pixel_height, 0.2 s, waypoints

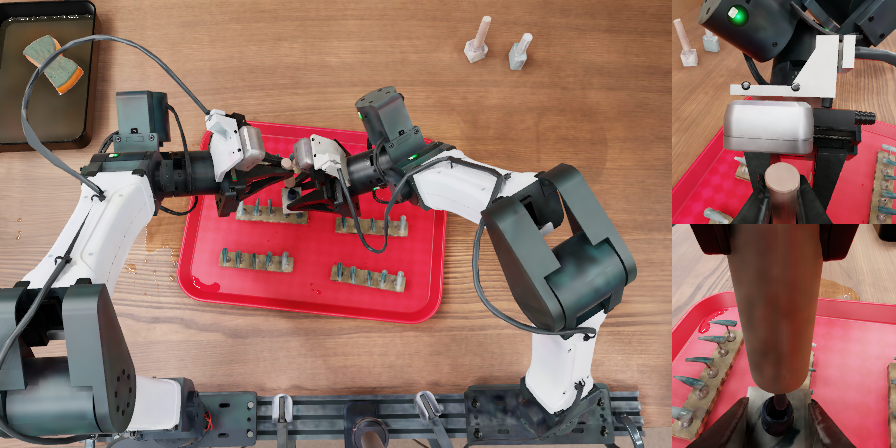R -60 807 289, -90 41 -15, -11 10 99, 28. L -75 721 295, 92 34 19, 23 -8 -97, 13. Camera 891, 0 96 29, 100 0 0

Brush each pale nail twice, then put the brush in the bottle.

R297196084500500500472 L278165193508499501487
